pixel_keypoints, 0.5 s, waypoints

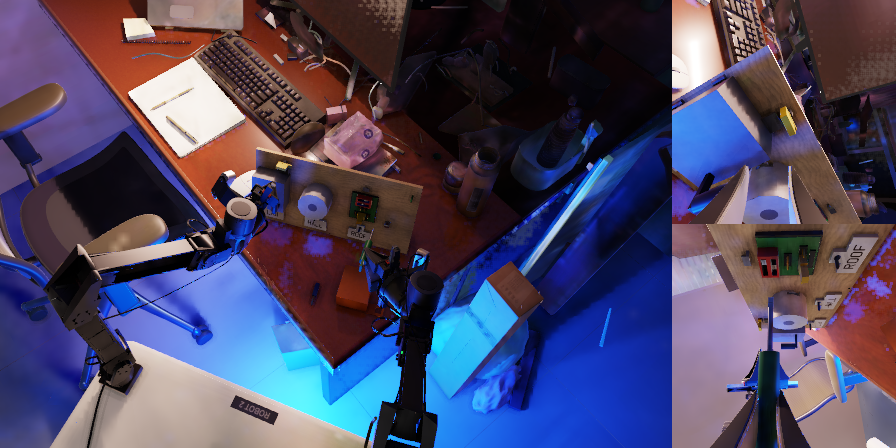R 66 65 1194, -52 -60 61, -11 75 65, 15. L -149 -77 1271, 30 -61 73, 52 -53 -67, 29. Camera 1244, 0 -51 -86

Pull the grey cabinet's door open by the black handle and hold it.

R565604500531541504531551496 L402520498441469495424471491
